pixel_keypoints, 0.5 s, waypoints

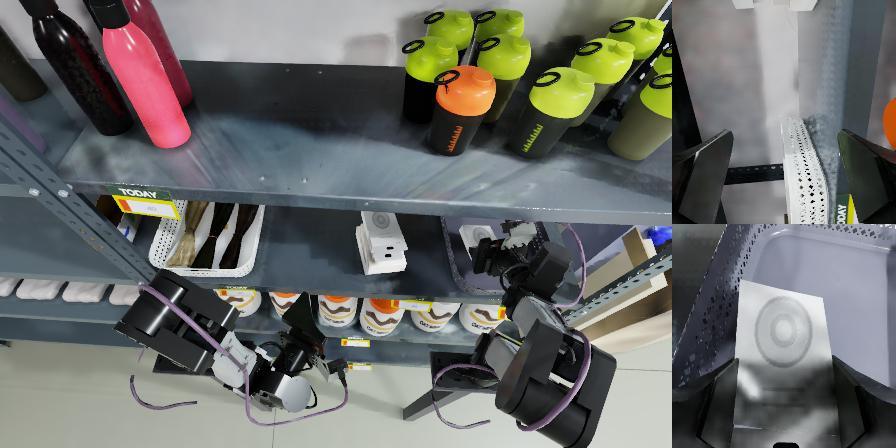R 374 59 866, -16 -59 79, 98 -16 8, 67. L -66 188 776, 49 -67 55, -5 61 79, 87. Camera 820, 0 -56 -83

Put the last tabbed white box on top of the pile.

R659544454633488455653487442 L439695500471640503470608497
